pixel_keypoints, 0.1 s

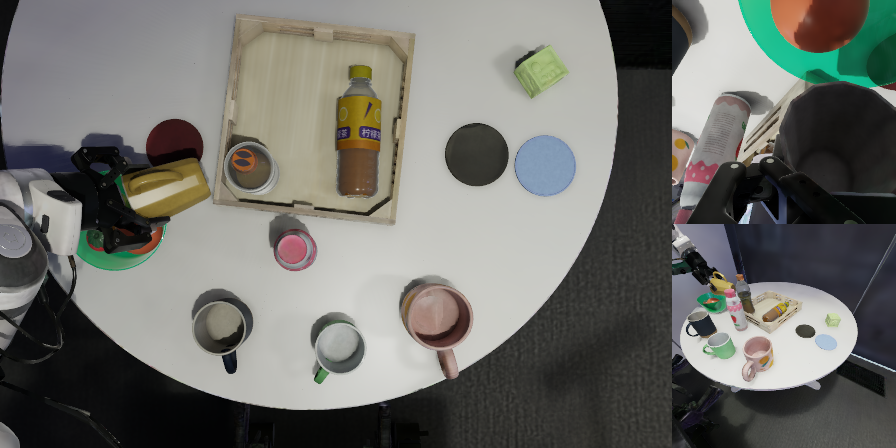R -254 -40 939, 57 -10 82, -39 -91 16, 77. Camera 1078, 1 -5 -100

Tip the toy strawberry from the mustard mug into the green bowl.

R259459415332491442317434435
